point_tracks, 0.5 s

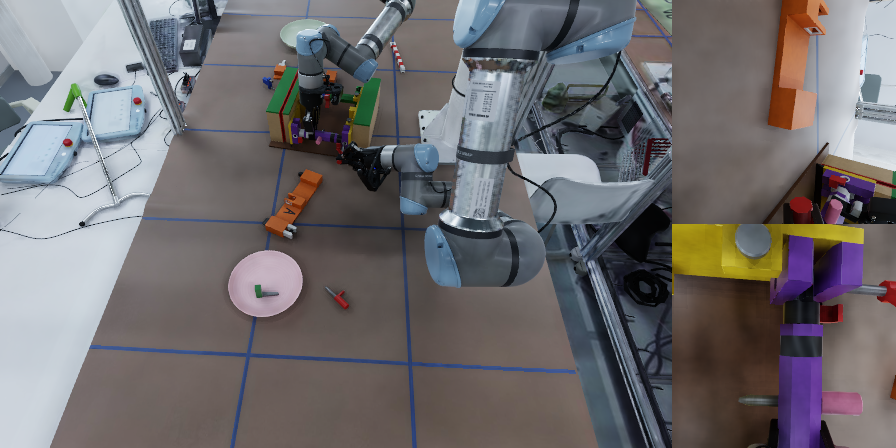R -77 -303 1396, 1 74 68, -22 66 -72, 31. L 19 -207 1324, -75 -9 66, -50 -58 -65, 16. Camera 1026, 0 -58 -82
0: (311.2, 100.6, 1.314)
1: (315.0, 130.3, 1.414)
2: (311.2, 138.0, 1.377)
10: (372.1, 158.8, 1.246)
11: (339.1, 155.5, 1.313)
12: (344.5, 163.1, 1.336)

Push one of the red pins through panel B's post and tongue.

0: (311.1, 100.7, 1.314)
1: (313.8, 132.6, 1.403)
2: (312.3, 135.6, 1.388)
10: (372.6, 157.3, 1.249)
11: (340.8, 155.8, 1.322)
12: (343.8, 160.1, 1.335)
